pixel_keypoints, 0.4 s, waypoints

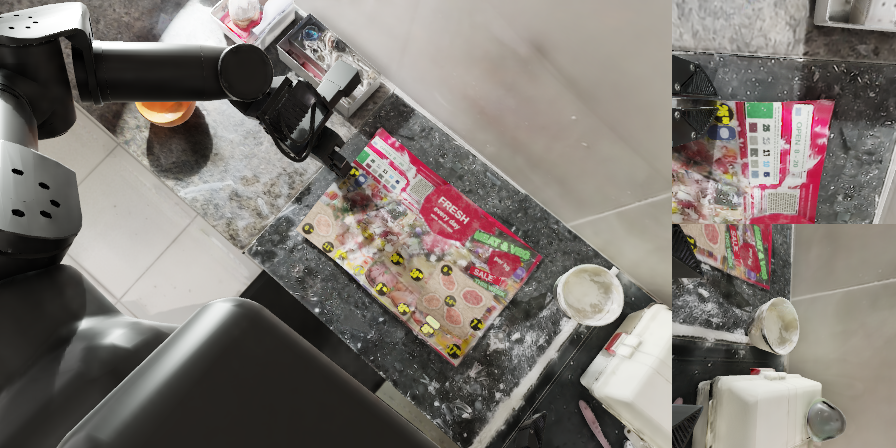R 377 323 712, 45 -59 67, 82 56 -6, 103. L 13 -110 908, 34 28 90, 73 53 -44, 9. Camera 903, 0 -17 -99

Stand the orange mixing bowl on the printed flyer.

R725886500701766500765833500 L484379481514426479497410488
